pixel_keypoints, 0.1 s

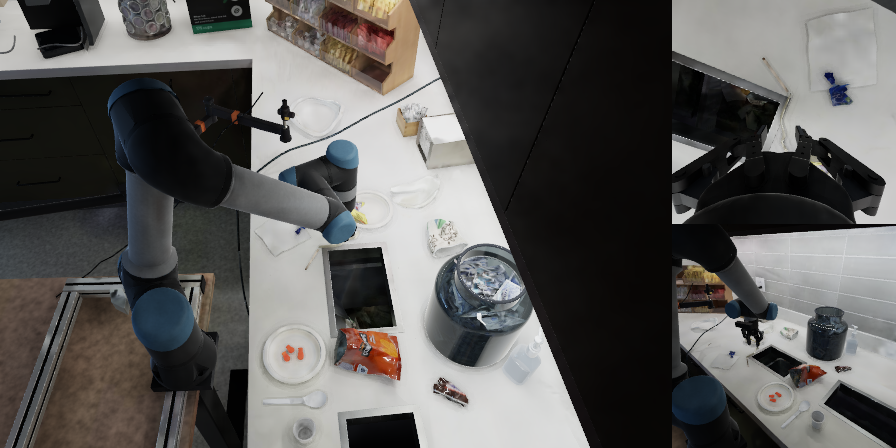R 12 17 1361, -1 63 77, -44 -70 56, 45. Camera 1128, 1 -64 -77

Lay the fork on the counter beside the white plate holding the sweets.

R505466502509520504500498500
